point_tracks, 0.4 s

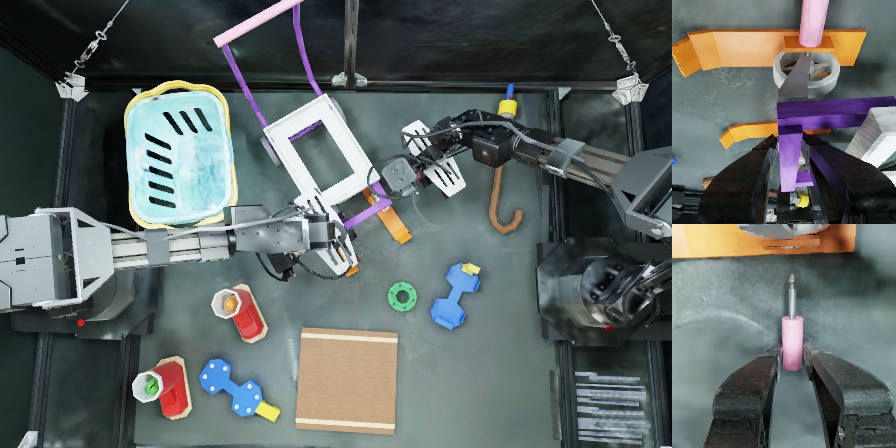R 162 -96 867, -21 27 94, -54 -83 12, 14. L 18 5 797, 33 -4 94, -52 -84 15, 14. Camera 866, -1 -15 -99
0: (440.6, 151.7, 0.754)
1: (419.7, 183.9, 0.865)
2: (410.3, 170.2, 0.869)
10: (322.6, 229.9, 0.684)
11: (341.0, 219.2, 0.800)
12: (350.3, 234.3, 0.795)

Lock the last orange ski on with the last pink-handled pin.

0: (438.4, 152.7, 0.752)
1: (415.7, 182.2, 0.864)
2: (410.2, 174.2, 0.866)
10: (321.7, 231.2, 0.692)
11: (340.3, 224.0, 0.807)
12: (345.8, 232.8, 0.804)
